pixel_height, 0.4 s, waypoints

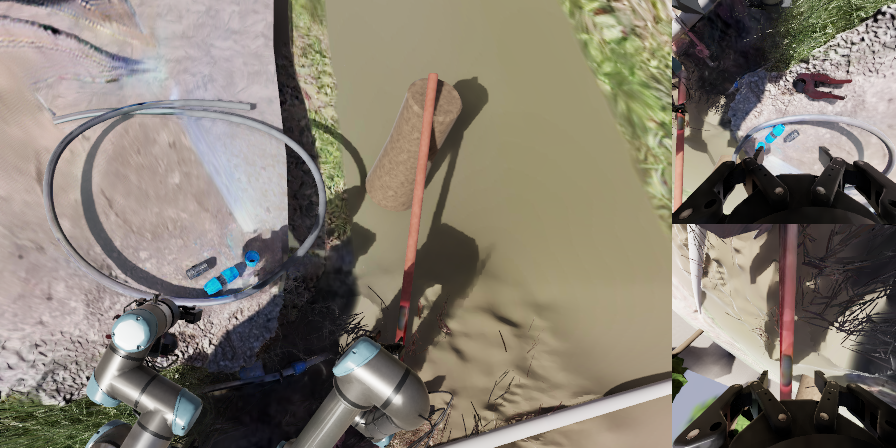R 440 1570 461, 56 49 67, -82 46 35, 76. L -214 1215 412, 7 87 48, -99 0 15, 88. Camera 1835, 14 86 49, 99 -16 0

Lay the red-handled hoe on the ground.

R403325197499501500499
